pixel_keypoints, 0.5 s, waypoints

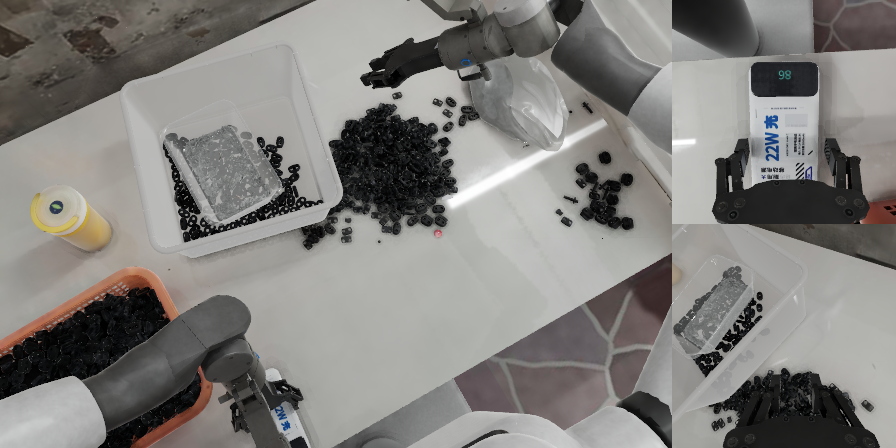R 57 -235 932, -71 5 70, 43 -75 49, 28. L -101 294 930, 15 59 80, -91 40 -13, 72. Camera 1016, 0 -28 -96

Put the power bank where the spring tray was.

R600244500531286501541260499 L418748518413807516463770515
